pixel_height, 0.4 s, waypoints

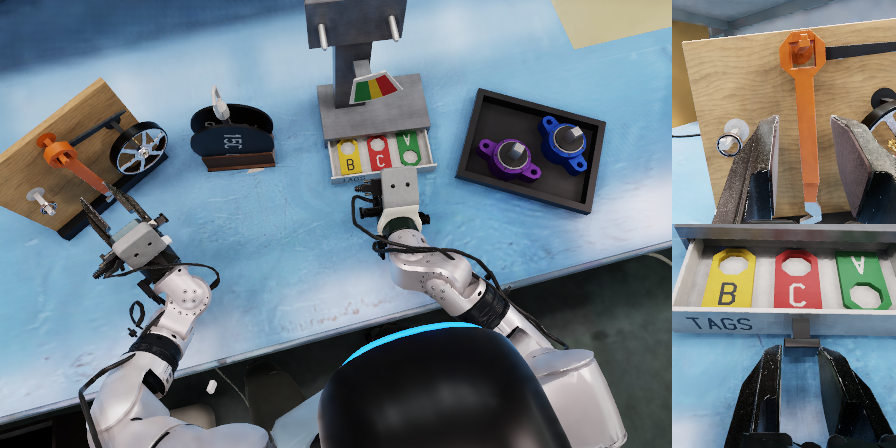R 80 702 262, -11 58 81, 99 0 13, 20. L -311 580 205, -65 -31 70, 70 10 70, 28. Camera 720, 0 96 28, 100 0 0

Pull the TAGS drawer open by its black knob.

R388197019501499500480 L099197140500500500501
